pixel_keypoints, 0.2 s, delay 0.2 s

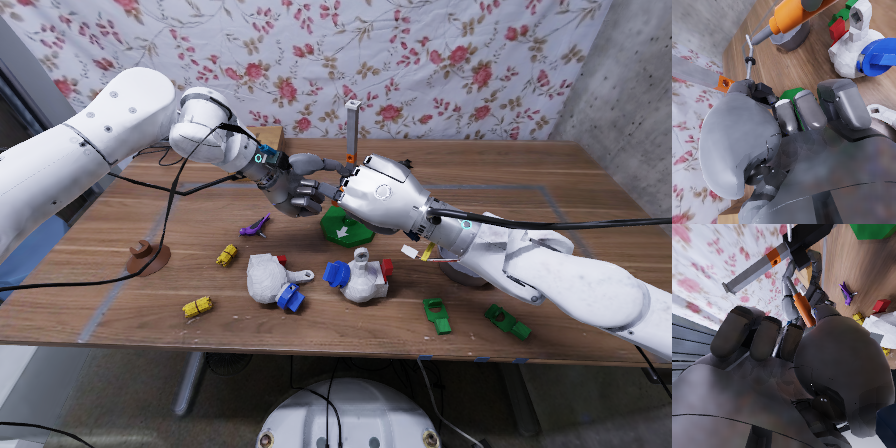R 4 -42 502, -36 -14 92, 62 70 35, 14, tips -36 -150 232, -37 -174 233, -13 -138 139, 5 -143 129, 24 -148 124. L 18 -89 597, 99 -3 12, -6 73 68, 22, tips -54 152 224, -54 183 224, -25 148 130, -6 152 122, 12 163 111. Camera 538, -1 -69 -73

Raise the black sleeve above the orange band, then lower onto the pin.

R535473500499458505506470495t500500500i500500500 L448419463509424452509411476
